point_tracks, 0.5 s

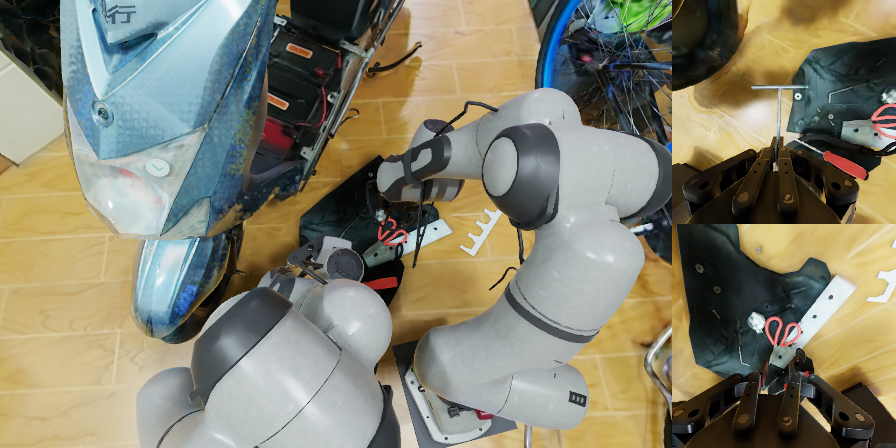R 165 -6 1135, -15 58 80, 85 49 -20, 37. L -41 159 1059, -16 22 96, 82 -51 26, 6. Camera 1212, 0 -31 -95
0: (406.3, 194.6, 1.039)
1: (385.3, 216.8, 1.141)
2: (403.1, 226.7, 1.130)
10: (326.8, 280.5, 0.944)
11: (324.5, 281.6, 1.062)
12: (316.1, 287.1, 1.055)

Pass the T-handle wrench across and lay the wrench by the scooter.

0: (406.1, 202.7, 1.069)
1: (388.2, 218.4, 1.181)
2: (403.4, 230.6, 1.166)
10: (309.7, 292.3, 0.985)
11: (305.0, 291.0, 1.103)
12: (300.6, 297.1, 1.097)
